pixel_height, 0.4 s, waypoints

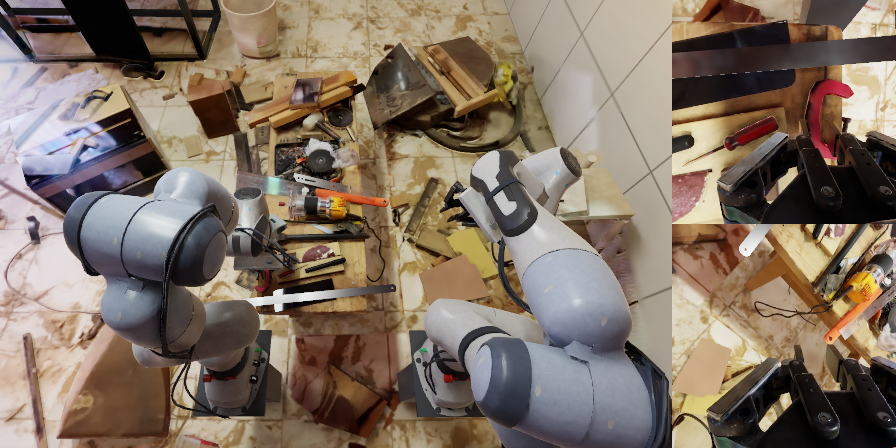R 306 867 502, -44 88 17, -62 -44 65, 30. L -224 1098 412, 1 96 -28, -100 -1 -4, 22. Camera 1118, 0 88 48, 100 0 0

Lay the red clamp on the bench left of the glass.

R448214251500500500501 L266275020500500500478
